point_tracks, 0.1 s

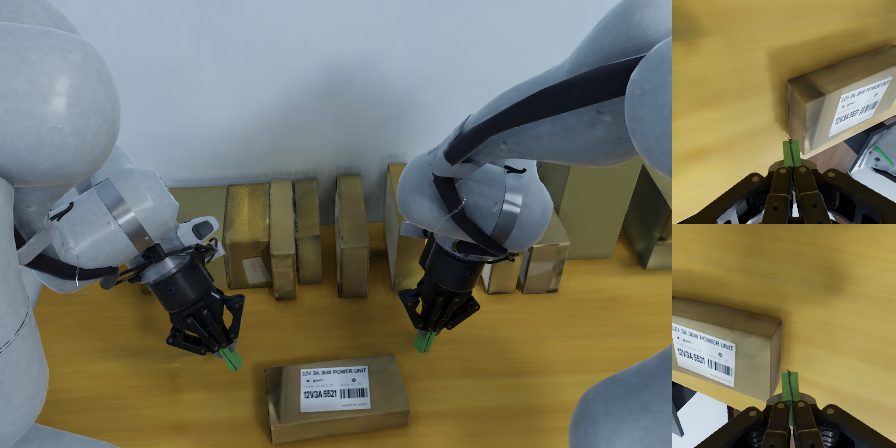R 128 173 1052, -28 85 44, 92 9 39, 0. L -147 195 1025, 49 82 29, 87 -46 -18, 0. Camera 892, 0 -77 -64
0: (451.0, 274.2, 0.999)
1: (416.7, 340.8, 1.048)
2: (428.6, 341.2, 1.056)
10: (187.2, 293.6, 0.990)
11: (239.5, 356.5, 1.023)
12: (227.7, 362.5, 1.027)

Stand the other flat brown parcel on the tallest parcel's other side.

0: (452.8, 273.0, 0.997)
1: (418.3, 339.6, 1.047)
2: (430.0, 339.9, 1.054)
10: (190.4, 294.0, 0.991)
11: (243.9, 356.2, 1.023)
12: (232.4, 362.4, 1.027)
